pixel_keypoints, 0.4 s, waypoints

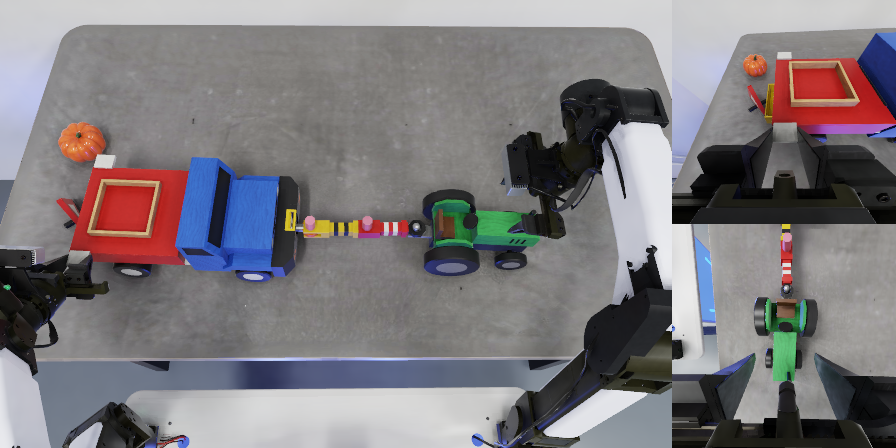R 275 -29 742, -28 38 88, 3 -91 41, 80. L -416 60 762, 2 -44 90, 100 4 -1, 32. Camera 835, 1 -41 -91

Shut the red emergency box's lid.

R727417500 L200623509260558506234557508
